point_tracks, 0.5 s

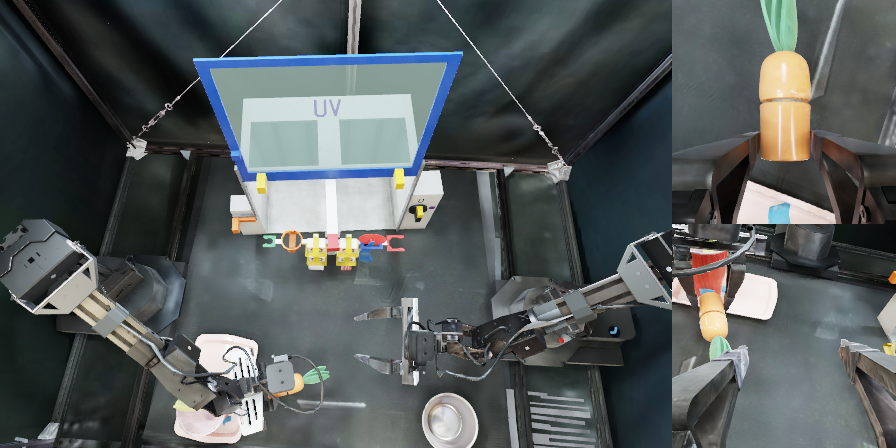R 46 215 773, -96 3 28, 2 -99 17, 61. L -132 345 852, 40 33 85, 26 86 -45, 35. Camera 1000, 1 -39 -92
0: (424.7, 340.5, 0.739)
1: (360.1, 359.6, 0.766)
2: (360.5, 315.4, 0.780)
10: (237.9, 389.9, 0.749)
11: (275.3, 402.3, 0.840)
12: (270.4, 375.2, 0.864)

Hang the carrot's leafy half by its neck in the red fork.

0: (405.5, 359.3, 0.748)
1: (339.3, 361.8, 0.780)
2: (347.9, 320.3, 0.777)
10: (217.8, 350.2, 0.732)
11: (255.3, 365.3, 0.825)
12: (252.4, 356.5, 0.836)
